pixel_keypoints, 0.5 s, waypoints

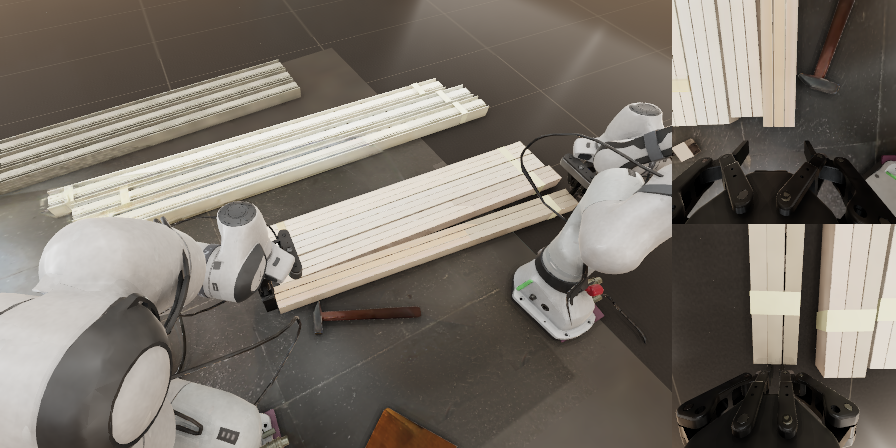R 781 -94 1203, 3 55 83, -37 -77 52, 14. L -178 176 953, 1 57 82, 36 77 -53, 88. Camera 979, 0 -56 -83

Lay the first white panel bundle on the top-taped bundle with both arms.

R746429494729472492721458496 L420574501434632501423579501
